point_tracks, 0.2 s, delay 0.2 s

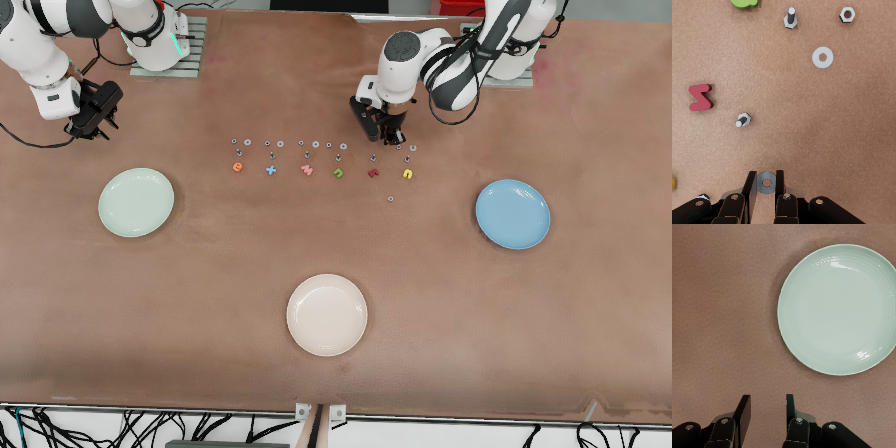R -553 -228 973, 0 32 95, -49 83 -28, 32. L 140 -240 1119, 1 31 95, -44 -85 28, 19. Camera 1033, 1 -31 -95
0: (78.2, 100.0, 0.859)
1: (115.1, 122.0, 0.980)
2: (101.2, 138.4, 0.966)
10: (391.4, 113.5, 1.005)
11: (382.7, 132.8, 1.125)
12: (389.3, 143.8, 1.114)

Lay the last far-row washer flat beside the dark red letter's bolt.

0: (78.3, 100.0, 0.859)
1: (115.1, 122.1, 0.980)
2: (101.3, 138.3, 0.966)
10: (386.7, 120.4, 1.029)
11: (379.6, 141.3, 1.145)
12: (382.9, 146.9, 1.140)
